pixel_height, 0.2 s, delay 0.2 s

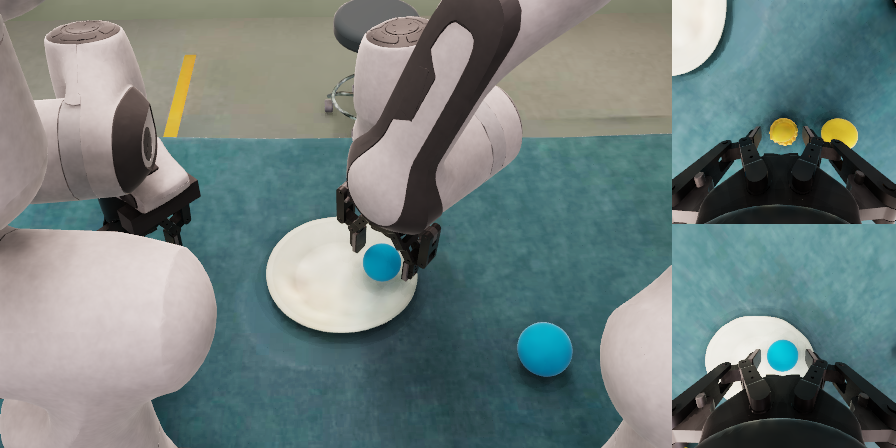R 62 666 569, 0 100 0, 79 0 -61, 69. L -242 673 568, 0 100 -4, -68 -3 -73, 64. Camera 705, 0 73 69, 100 0 0

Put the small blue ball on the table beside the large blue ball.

R383259034500500500455 L148254044500500500501
